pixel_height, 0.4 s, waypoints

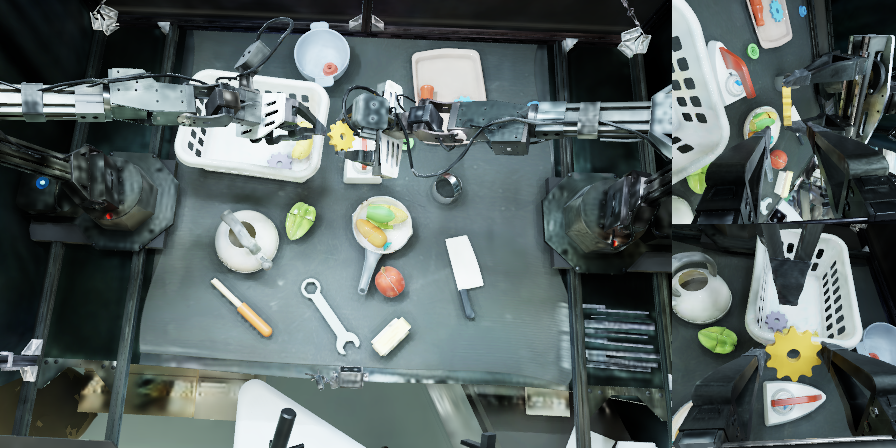R 10 807 372, -80 58 17, 7 -19 98, 51. L -39 781 366, 81 58 11, 59 -78 -19, 33. Camera 1003, 0 97 26, 100 0 0

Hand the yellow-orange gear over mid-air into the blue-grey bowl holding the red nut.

R343136196500500500485 L334134200499500499499
